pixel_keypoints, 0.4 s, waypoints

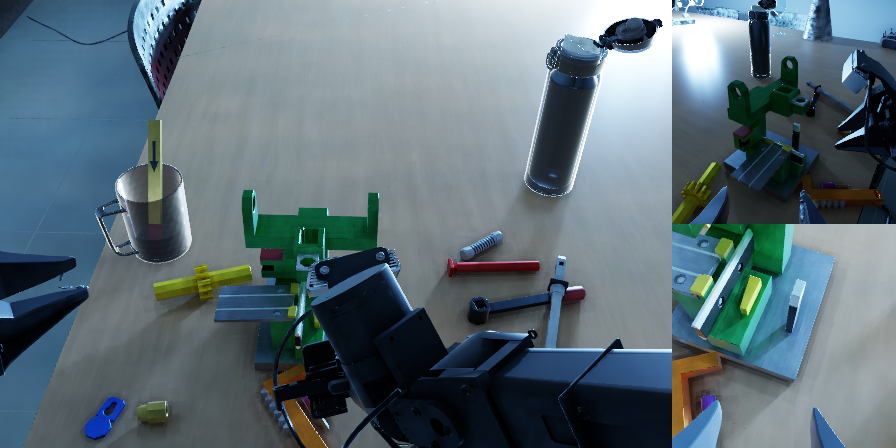R 23 125 653, -16 3 99, 97 -18 16, 43. L -217 46 562, 86 -24 46, 50 60 -62, 34. Camera 600, 0 -76 -65

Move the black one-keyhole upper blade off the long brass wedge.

R678672527580751476629697514 L102655500241622497221551502
